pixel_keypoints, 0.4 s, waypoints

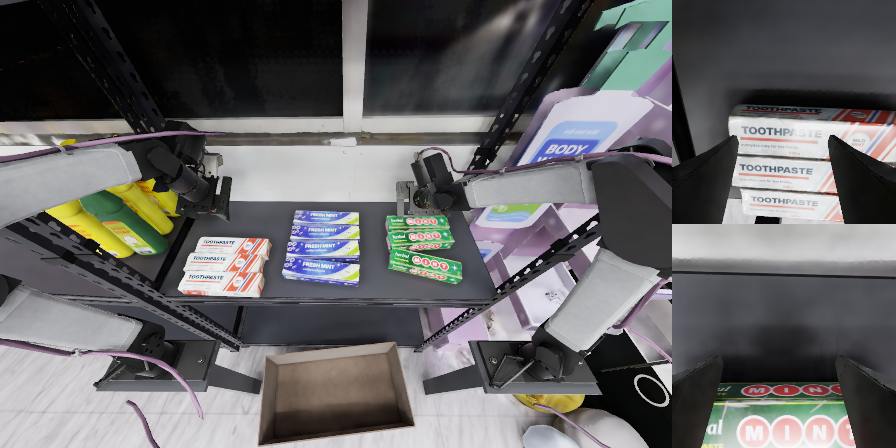R 244 -45 716, 1 -10 99, 100 -2 -1, 86. L -329 -23 606, -4 23 97, 100 5 3, 69. Camera 568, -2 -63 -77

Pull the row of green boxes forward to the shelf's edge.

R591489453557508453595506457 L332485464357508464349505462
